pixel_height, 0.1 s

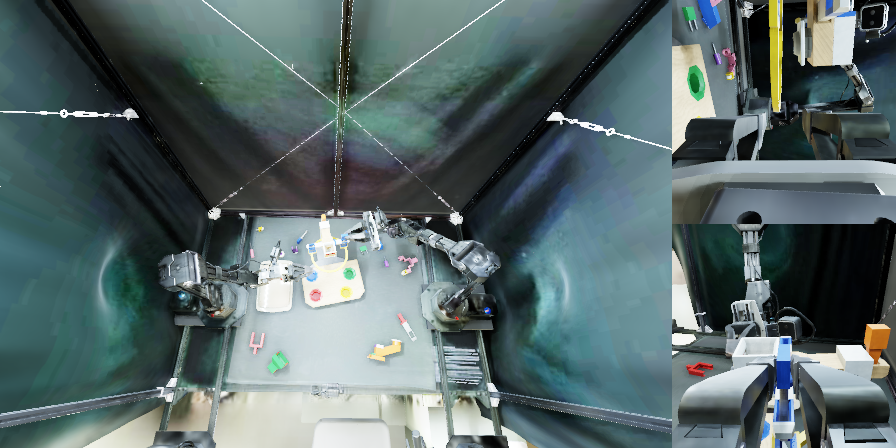R 64 973 429, -98 -1 -20, -20 2 98, 8. L -72 1060 318, 98 1 21, 2 -100 -5, 29. Camera 1240, 2 90 44, 100 -2 0

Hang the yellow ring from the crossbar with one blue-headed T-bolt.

R347237262499500501492 L311271180
